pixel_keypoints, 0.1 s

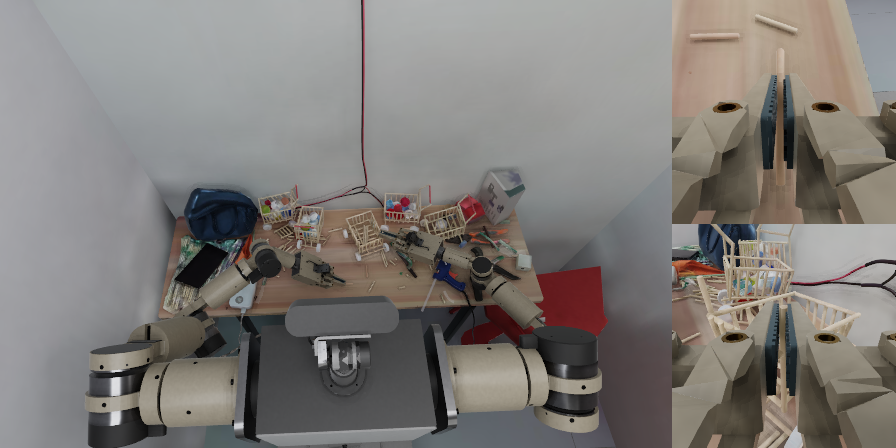R 156 33 1307, -83 -28 47, 48 -78 39, 3. L 15 187 1316, 73 38 57, -4 85 -52, 3. Camera 1267, -2 -52 -85

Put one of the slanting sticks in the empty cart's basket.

R583533500548518501549513498 L476566498505586499505580496
